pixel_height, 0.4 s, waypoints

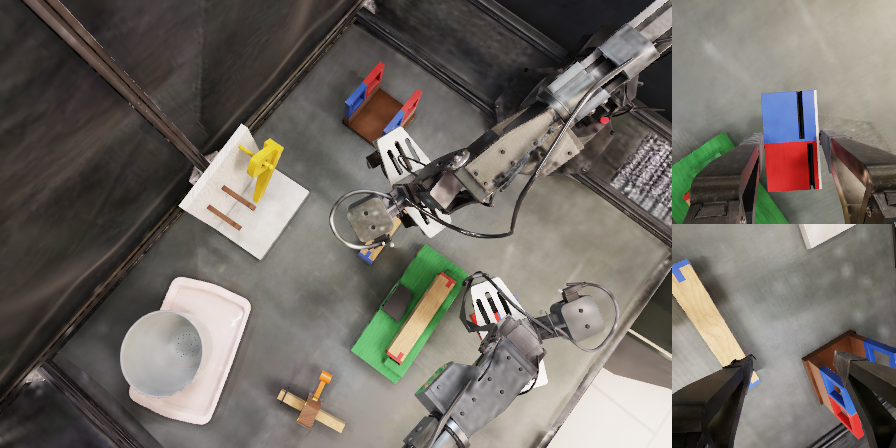R 73 645 181, -33 92 21, -49 -35 80, 61. L 258 691 -24, 35 92 17, 38 2 -92, 44. Camera 766, 0 98 18, 100 0 0

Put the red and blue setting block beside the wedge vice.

R364188140511512511501 L506318037503506497456
